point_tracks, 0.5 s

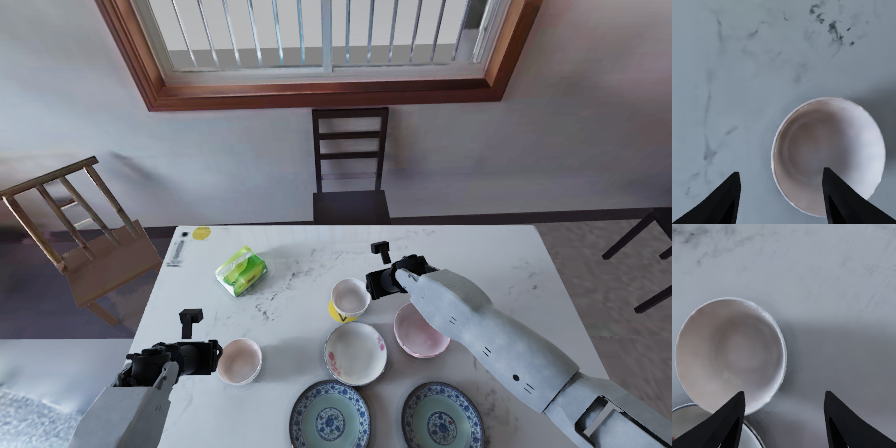R 113 170 919, -29 30 91, 92 -17 34, 51. L -304 309 797, 14 22 97, 99 -7 -13, 50. Base. Camera 941, 0 -63 -78
0: (396.3, 279.1, 0.809)
1: (365.3, 288.4, 0.906)
2: (387.8, 282.5, 0.931)
10: (179.7, 361.7, 0.681)
11: (223.2, 352.2, 0.793)
12: (195.6, 352.7, 0.802)
base: (0.000, 0.000, 0.000)

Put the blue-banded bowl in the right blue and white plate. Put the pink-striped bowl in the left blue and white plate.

0: (394.9, 277.7, 0.812)
1: (364.2, 287.5, 0.909)
2: (386.9, 281.5, 0.933)
10: (180.0, 364.4, 0.681)
11: (224.0, 355.6, 0.792)
12: (196.2, 355.9, 0.801)
